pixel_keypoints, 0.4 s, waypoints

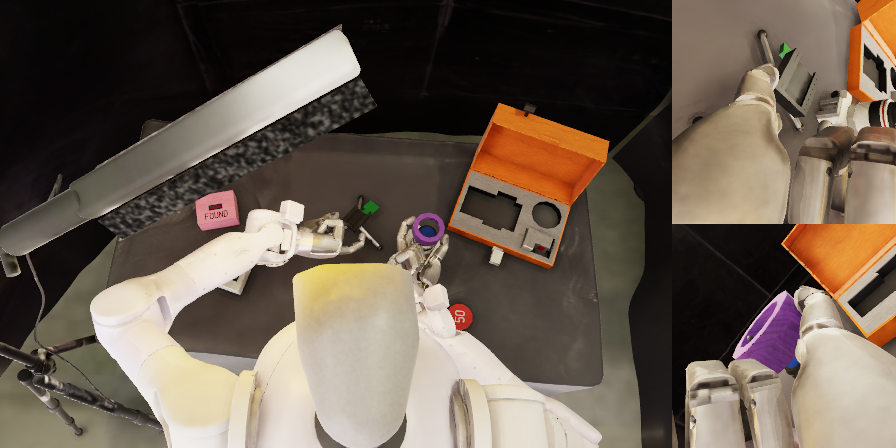R 208 15 1175, 50 -86 -5, 84 50 -19, 66, tips -47 -65 200, -45 -145 198, -18 -80 97, 2 -80 89, 20 -86 80. L 28 -3 1253, 60 -60 53, 78 60 -21, 64, tips -48 67 199, -46 146 199, -16 78 99, 5 79 94, 23 83 83. Camera 1272, -1 -34 -94

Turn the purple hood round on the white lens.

R566583517578503516607528518i500500500 L481546500525513501499484499
